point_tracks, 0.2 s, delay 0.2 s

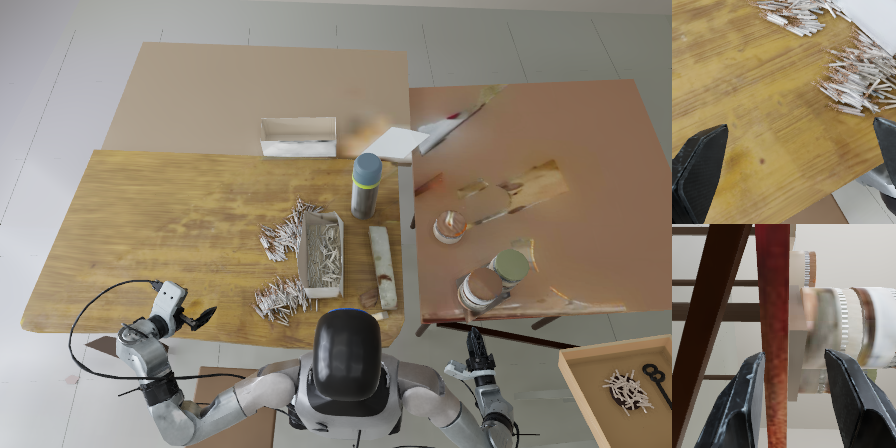R 356 285 1081, -10 -87 48, 1 -49 -87, 34. L -315 175 946, 45 -30 84, 85 44 -29, 82. Camera 1093, 0 -47 -89
0: (485.2, 381.6, 1.023)
1: (469.4, 335.8, 1.105)
2: (475.4, 330.5, 1.058)
10: (155.2, 327.9, 0.845)
11: (215.1, 312.0, 0.931)
12: (181.4, 290.0, 0.961)

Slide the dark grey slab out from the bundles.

0: (480.7, 370.6, 1.033)
1: (466.8, 325.0, 1.107)
2: (471.2, 320.9, 1.072)
